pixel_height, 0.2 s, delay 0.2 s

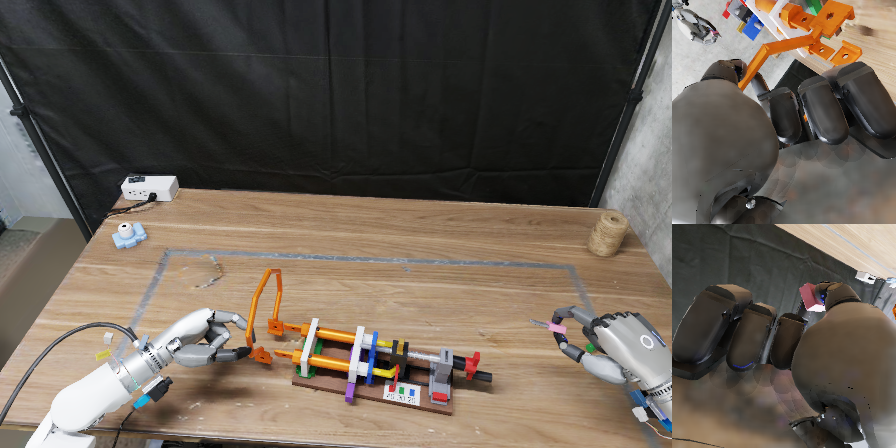R 388 651 473, -36 60 71, -3 75 -66, 10, tips -66 -154 226, -66 -171 228, -31 -138 134, -12 -143 127, 7 -146 125. L -142 691 462, 94 28 -19, 19 2 98, 8, tips -47 161 216, -48 179 217, -18 147 127, 0 152 117, 17 159 112. Camera 836, 1 66 75, 100 -1 0

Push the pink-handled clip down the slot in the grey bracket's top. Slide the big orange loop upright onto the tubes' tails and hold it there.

R515325199509468472490t500500500 L249342149501500500492t500499500i500500500r500500500
